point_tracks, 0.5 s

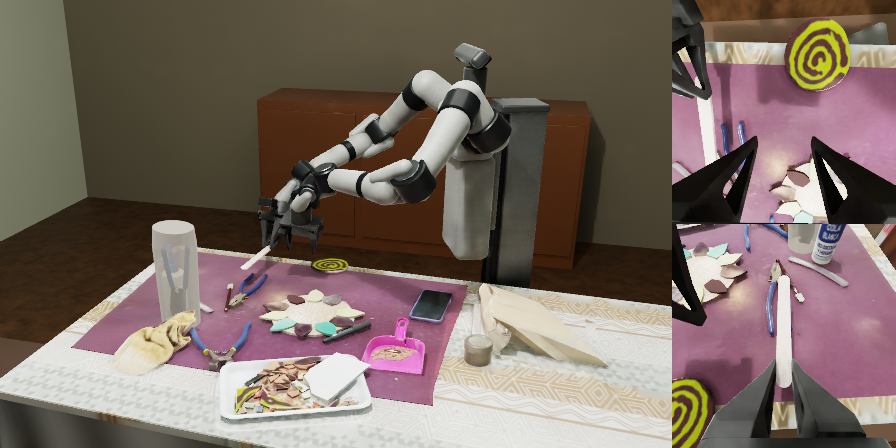R -193 60 2024, -25 87 -43, -94 -12 32, 18. L -94 64 1931, -2 83 55, 96 16 -22, 64. Camera 820, 0 -94 -34
0: (280.1, 208.7, 2.075)
1: (274.2, 245.8, 2.018)
2: (262.0, 244.1, 2.030)
10: (301.0, 210.3, 1.865)
11: (316.3, 250.4, 1.922)
12: (286.8, 245.1, 1.941)

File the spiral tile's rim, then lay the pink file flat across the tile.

0: (283.0, 206.0, 2.082)
1: (279.3, 243.0, 2.025)
2: (271.0, 242.3, 2.030)
10: (292.2, 215.0, 1.830)
11: (307.8, 250.1, 1.907)
12: (280.1, 246.4, 1.917)
